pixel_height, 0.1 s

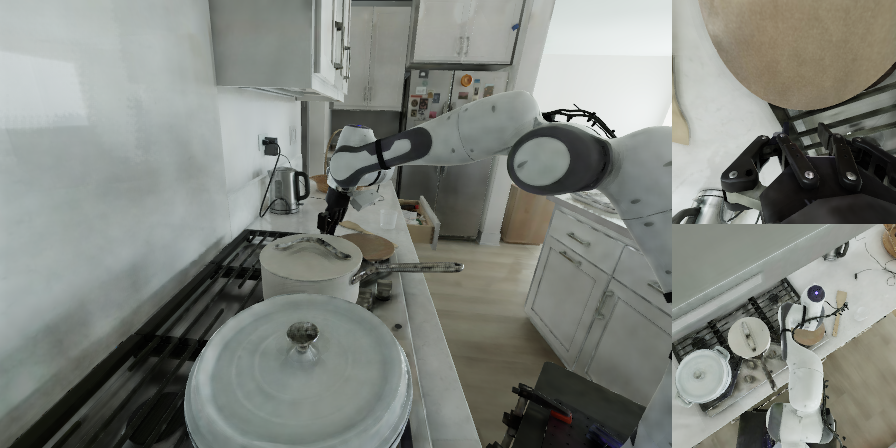R -15 365 875, -22 97 13, -52 0 -86, 44. Camera 426, 1 35 94, 100 -3 0

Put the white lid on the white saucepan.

R328234061501498502500
